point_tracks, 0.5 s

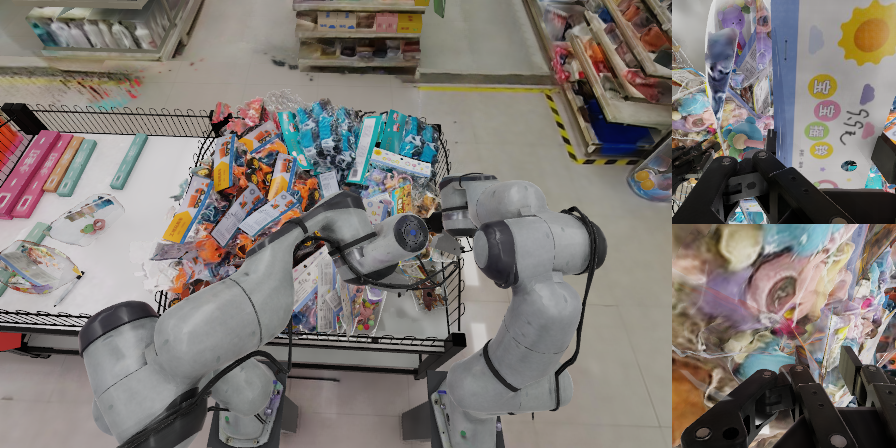R 264 8 1315, -59 11 80, -80 -25 -55, 30. L 81 67 979, -14 15 98, -96 -26 -10, 71. Camera 1343, -1 -51 -86
0: (437.3, 222.7, 1.219)
1: (414.8, 228.0, 1.329)
2: (405.2, 224.6, 1.301)
10: (377.9, 244.7, 0.861)
11: (349.9, 244.7, 0.974)
12: (382.7, 253.5, 0.983)

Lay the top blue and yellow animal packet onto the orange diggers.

0: (436.8, 223.2, 1.222)
1: (414.5, 227.7, 1.332)
2: (404.9, 224.3, 1.305)
10: (382.8, 242.9, 0.843)
11: (362.2, 246.0, 0.959)
12: (381.1, 251.6, 0.962)
